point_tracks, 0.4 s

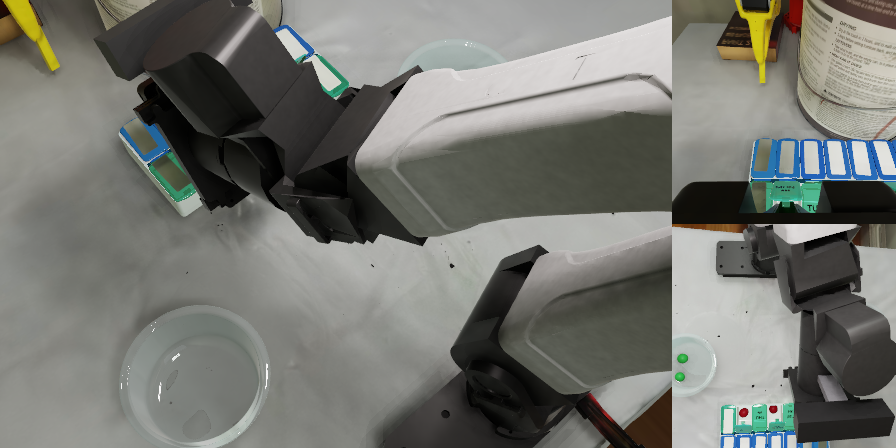R -104 -53 599, -54 -28 80, 75 -59 30, 12. Camera 558, 0 -45 -89
0: (276.9, 194.5, 0.504)
1: (189.6, 168.8, 0.595)
2: (221.5, 146.4, 0.604)

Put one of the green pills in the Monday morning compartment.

0: (276.4, 191.5, 0.503)
1: (192.3, 160.4, 0.594)
2: (218.2, 142.6, 0.601)
